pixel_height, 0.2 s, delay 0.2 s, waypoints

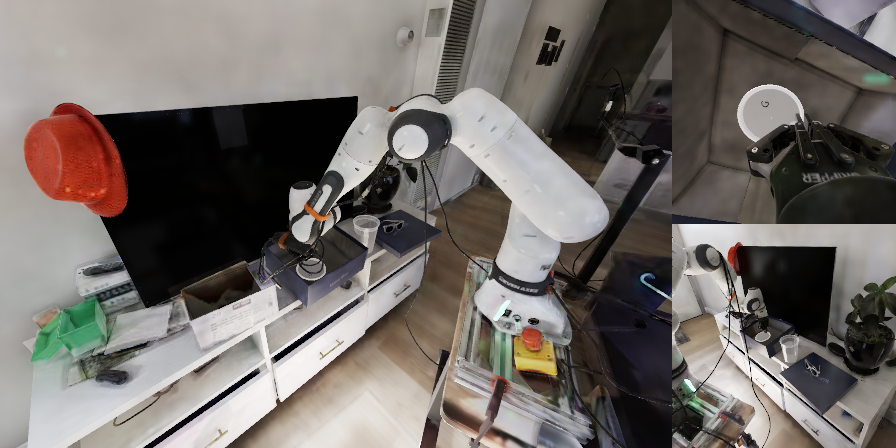R -126 685 809, -8 99 8, -91 -11 41, 9. Camera 742, 1 53 85, 100 -3 0

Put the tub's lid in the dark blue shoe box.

R298266042500501498491
